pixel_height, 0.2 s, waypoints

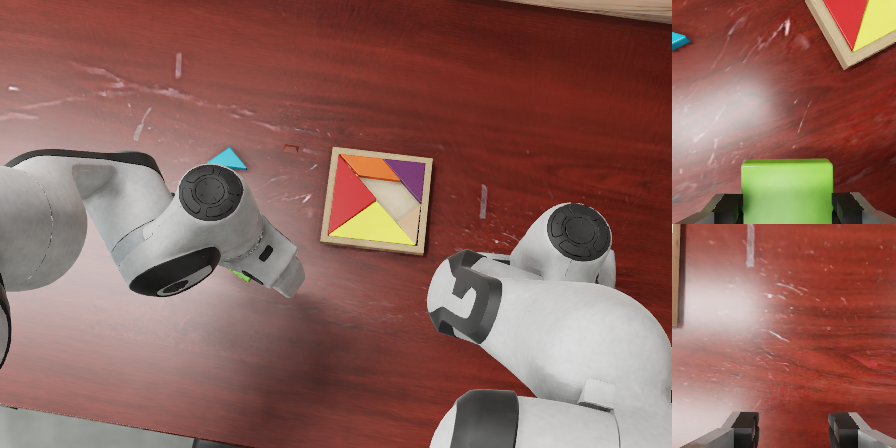R 261 1128 300, 0 100 4, 99 0 -11, 39. L -133 1143 354, 2 100 4, 82 1 -57, 47. Camera 1226, 0 94 33, 100 0 0

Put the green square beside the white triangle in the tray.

R537302102499500500502 L287235076501504498494
